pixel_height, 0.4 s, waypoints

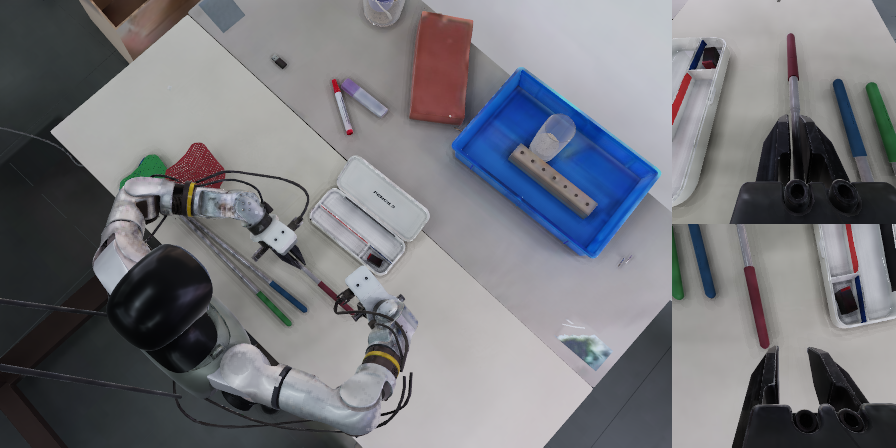R 68 1363 189, -25 91 32, 78 -1 63, 24. L -67 1393 270, 62 55 -56, -66 -1 -75, 7. Camera 1431, 1 97 25, 100 -1 0

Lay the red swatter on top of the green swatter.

R382308072506516504501 L269255041499490499494
